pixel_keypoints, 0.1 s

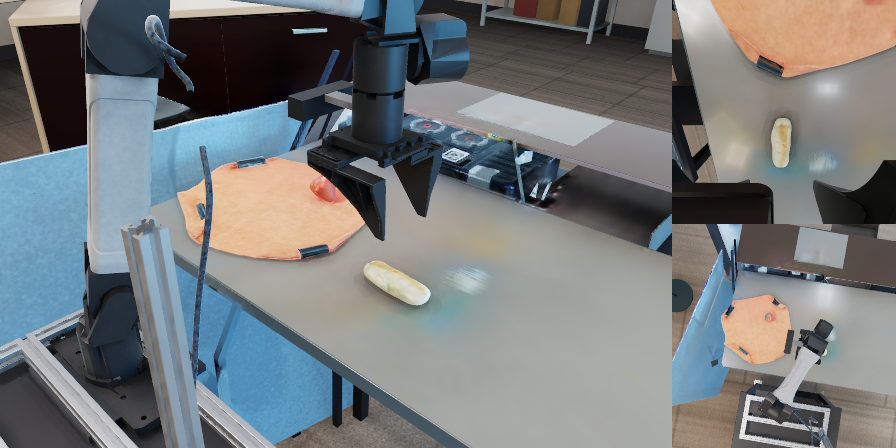R 76 -7 692, -1 87 50, 70 -35 62, 74. Camera 442, 0 -86 -50

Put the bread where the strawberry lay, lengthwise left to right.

done
